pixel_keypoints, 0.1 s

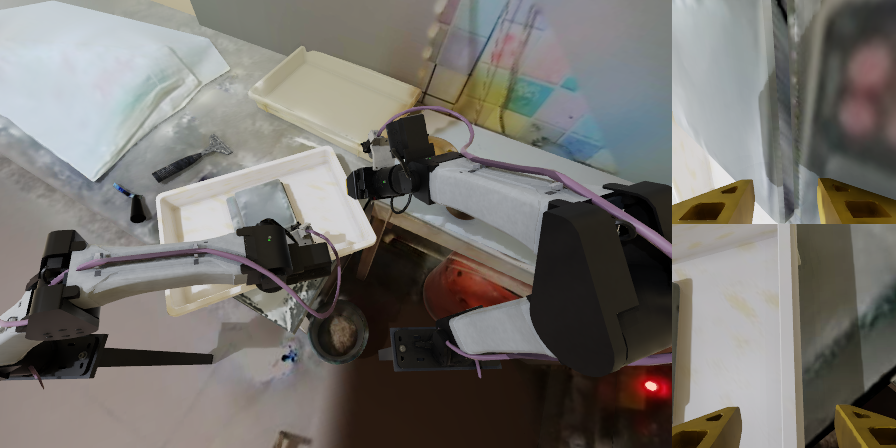R 59 -88 626, -47 -4 88, 88 -14 46, 43. L -163 39 610, -31 -25 92, 31 89 35, 29. Camera 615, 0 -46 -89

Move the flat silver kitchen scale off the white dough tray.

R559435500515445503535442497 L433553505432537502424513506
